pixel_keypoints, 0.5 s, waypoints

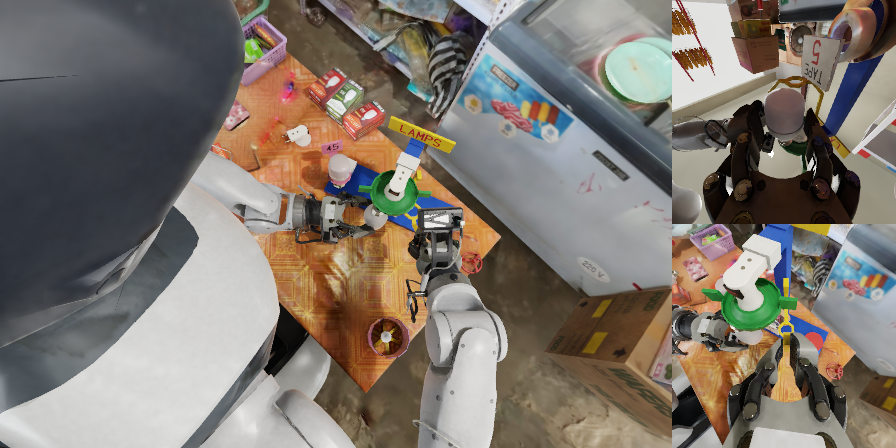R 177 1 713, -6 -69 72, 100 -6 2, 9. L 81 -17 808, 100 8 -2, 8 -96 25, 52. Camera 925, 1 -28 -96

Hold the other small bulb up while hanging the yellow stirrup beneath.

R608560491584490491594488491 L491479496544475492543496503
